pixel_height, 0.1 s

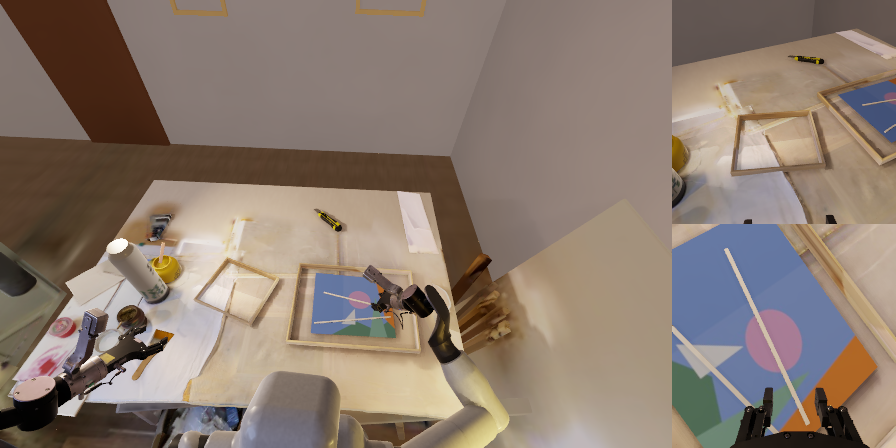R 174 1008 531, -31 83 45, 64 -17 75, 40. L -480 828 323, 34 57 75, 91 1 -41, 71. Camera 1093, 2 75 66, 100 -2 0

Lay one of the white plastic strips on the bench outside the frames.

R374297083489490487491
